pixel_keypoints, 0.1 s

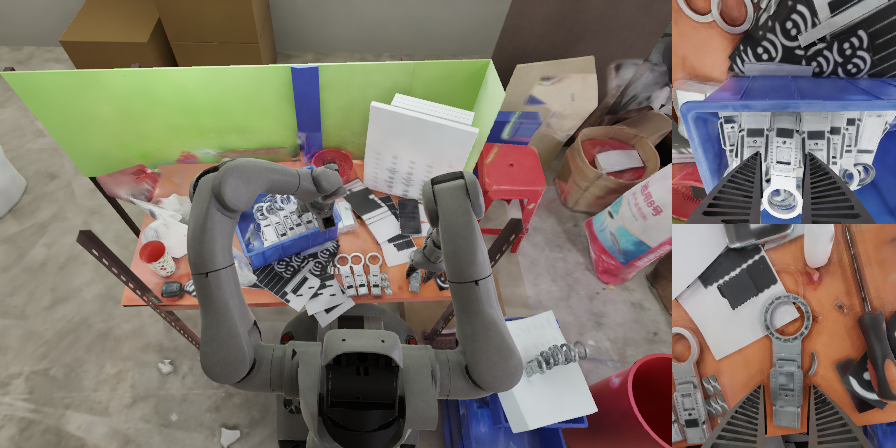R 271 178 1338, -12 53 84, 97 23 0, 49. L -98 -40 1330, -25 18 95, -90 32 -29, 49. Camera 1246, 0 -54 -84

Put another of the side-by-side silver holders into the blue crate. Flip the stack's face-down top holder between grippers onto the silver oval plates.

R593549481570569483593577483 L477464487459483486481471489
